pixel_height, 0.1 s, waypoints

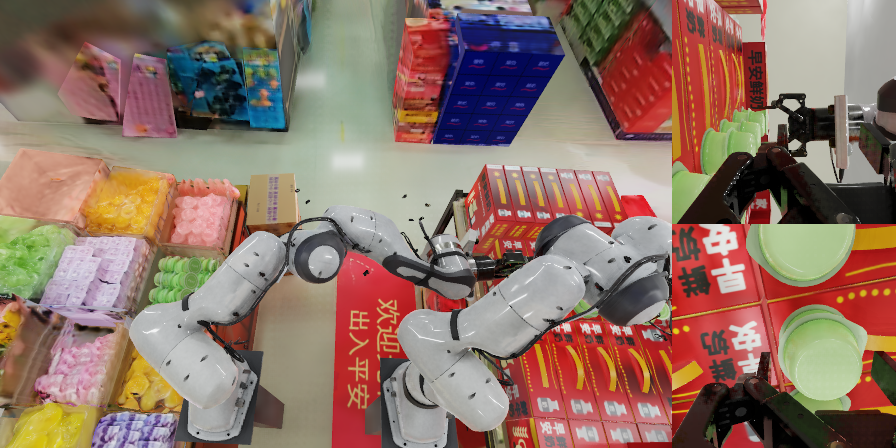R 889 1072 361, 0 100 -1, 22 1 98, 78. L 575 991 449, 99 0 10, 0 -100 0, 59. Camera 1321, 1 86 51, 100 -1 0

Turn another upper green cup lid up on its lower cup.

R624304240501500500462 L527265330502500500499
